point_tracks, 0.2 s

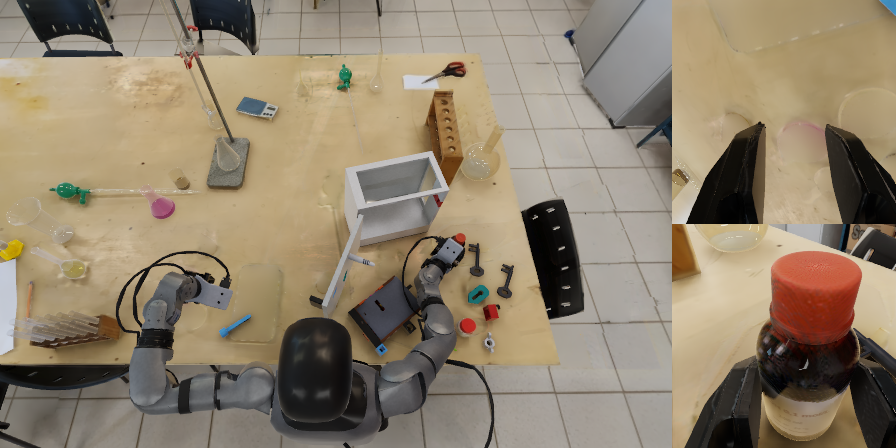R 362 64 1062, 64 -53 56, 75 58 -30, 46. L -326 164 896, 5 18 98, -32 93 -16, 33. Camera 1024, -1 -44 -90
0: (436.6, 268.9, 0.994)
1: (446.1, 238.6, 1.072)
2: (464.7, 251.7, 1.052)
10: (186.9, 288.0, 0.778)
11: (204.7, 297.9, 0.892)
12: (212.6, 278.1, 0.900)

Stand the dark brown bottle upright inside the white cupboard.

0: (436.8, 268.5, 0.991)
1: (447.5, 238.9, 1.067)
2: (463.9, 250.3, 1.050)
10: (186.9, 288.0, 0.778)
11: (204.8, 297.9, 0.891)
12: (212.6, 278.0, 0.900)
